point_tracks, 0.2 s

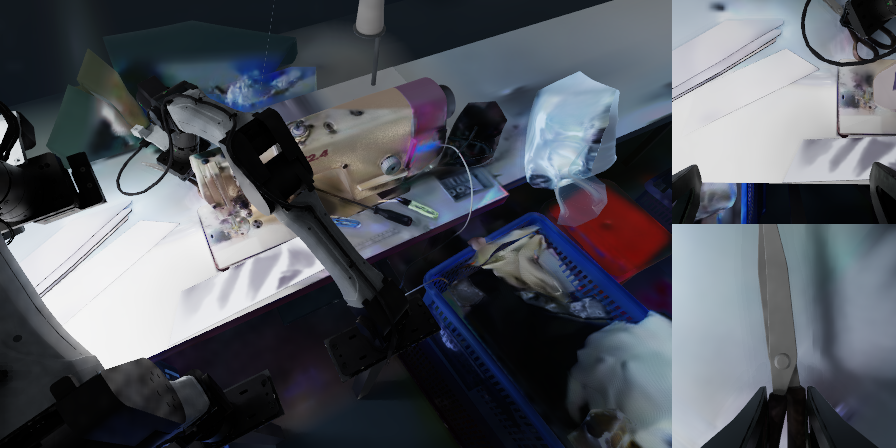R -351 -119 846, -34 39 86, 40 -76 51, 24. L -362 -20 472, -21 13 97, 88 -40 24, 98. Camera 703, 0 -53 -85
0: (184.3, 142.7, 0.744)
1: (179.4, 179.3, 0.835)
2: (190.9, 166.4, 0.857)
10: (-8.4, 188.5, 0.356)
11: (104.4, 191.6, 0.486)
12: (6.9, 227.1, 0.458)

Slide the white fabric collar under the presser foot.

0: (179.5, 136.0, 0.719)
1: (175.4, 169.3, 0.815)
2: (181.0, 163.3, 0.826)
10: (6.6, 192.6, 0.364)
11: (96.9, 200.8, 0.490)
12: (36.1, 226.2, 0.470)
